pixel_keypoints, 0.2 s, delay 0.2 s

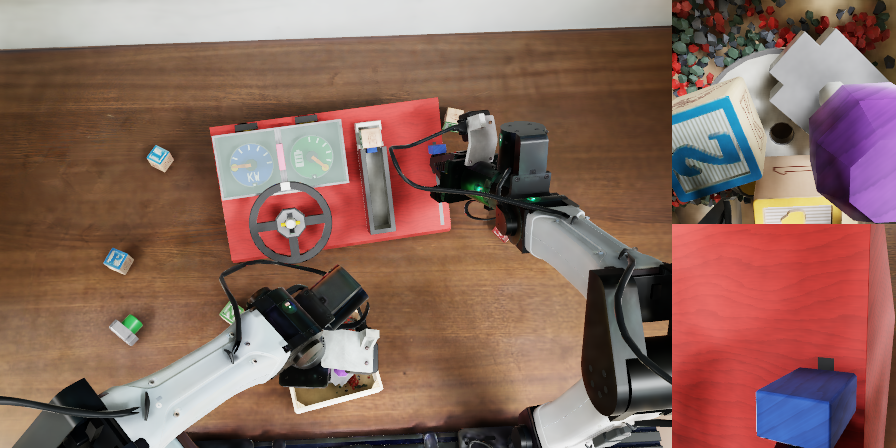R 164 -100 902, -51 -35 78, 86 -19 48, 0. L -33 202 828, 10 37 92, 0 93 -37, 43. Camera 895, 1 -36 -93

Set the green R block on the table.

R654441500596409500605407500 L463675454477733458477662462
